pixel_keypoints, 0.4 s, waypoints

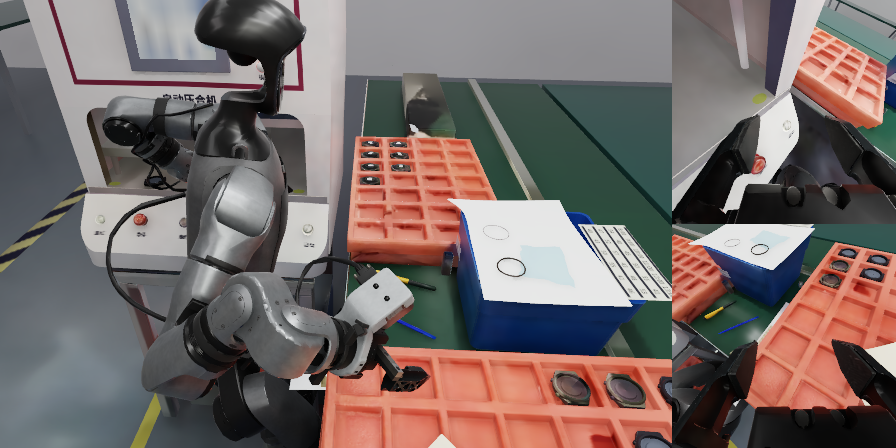R 76 150 543, 70 24 67, 49 52 -70, 80. L -124 -84 1031, 80 14 59, 54 25 -80, 69. Camera 606, 0 -83 -55

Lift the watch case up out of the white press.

R492678500 L346410503399433552368428524
